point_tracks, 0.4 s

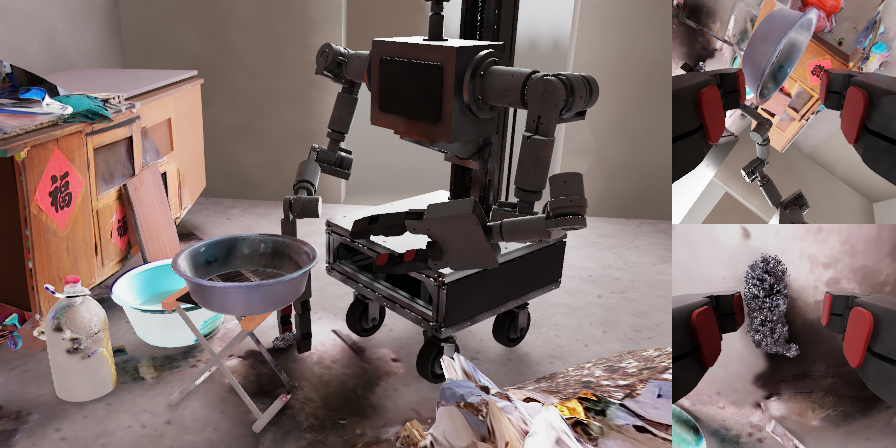R -133 371 2039, 3 95 32, 51 26 -82, 106. L 77 53 1470, -85 12 52, -44 -69 -57, 106. Base. Camera 1071, 0 -94 -34
0: (292.9, 305.8, 2.000)
1: (286.0, 331.8, 2.090)
2: (303.8, 348.1, 1.987)
10: (416.5, 241.7, 1.408)
11: (357.6, 228.2, 1.434)
12: (380.0, 264.8, 1.506)
base: (0.000, 0.000, 0.000)

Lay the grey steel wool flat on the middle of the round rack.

0: (287.8, 306.0, 2.006)
1: (281.3, 331.9, 2.096)
2: (298.7, 348.0, 1.993)
10: (416.5, 241.6, 1.408)
11: (357.6, 228.2, 1.434)
12: (380.0, 264.8, 1.506)
